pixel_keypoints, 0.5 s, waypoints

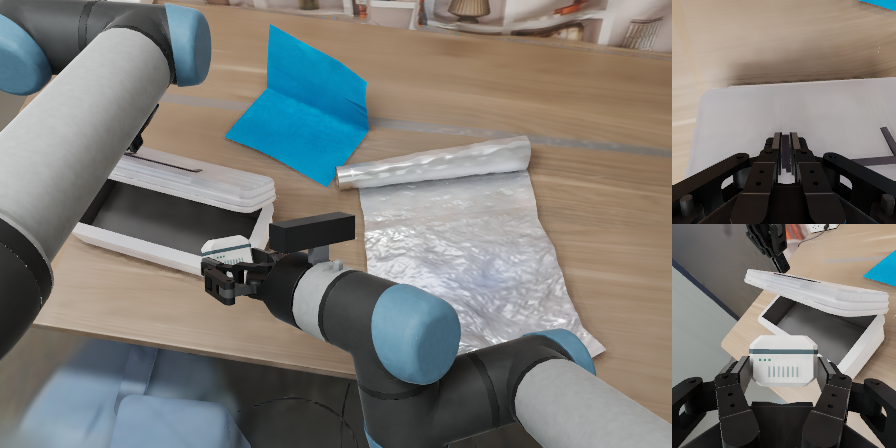R -119 46 718, -67 -17 72, 74 -14 66, 57. L -296 -123 866, 2 60 80, 94 26 -22, 7. Camera 873, 0 -50 -86

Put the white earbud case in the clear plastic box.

R463596500387562519414554482 L283236525307353508295348506
